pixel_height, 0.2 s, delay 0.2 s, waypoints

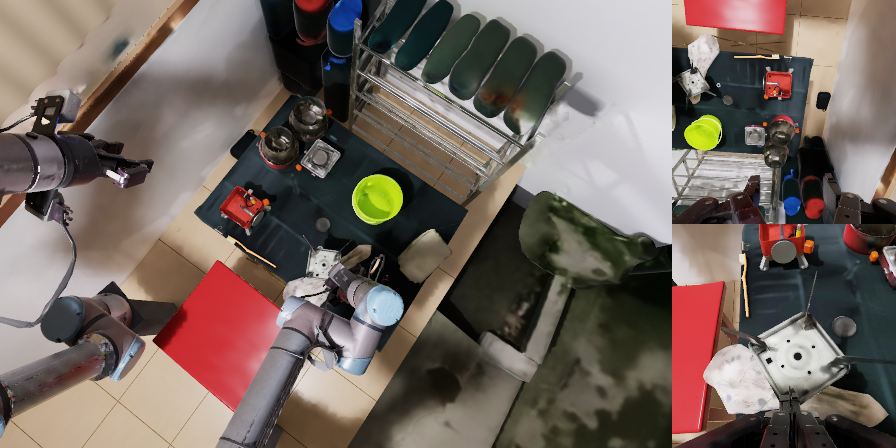R 4 1156 101, -32 91 25, 64 2 76, 3. L -359 688 277, 24 88 40, -85 0 52, 60. Camera 1299, 0 98 22, 100 0 0

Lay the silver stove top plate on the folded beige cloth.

R340280143500500500497 L132157612500500500501
